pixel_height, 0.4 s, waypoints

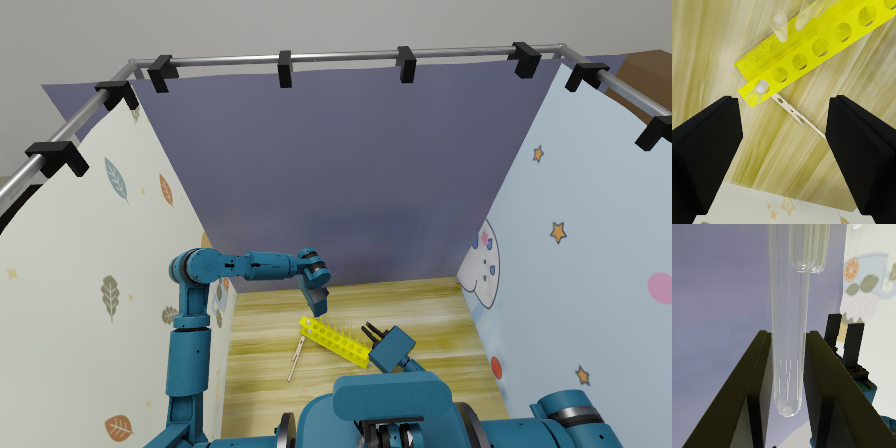R 90 1054 492, -70 0 71, -71 1 -70, 15. L -94 1015 547, 0 100 -1, 47 0 -88, 44. Camera 1258, -1 73 68, 100 2 0

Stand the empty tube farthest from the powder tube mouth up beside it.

R368326212498501503494 L317307261501518500501
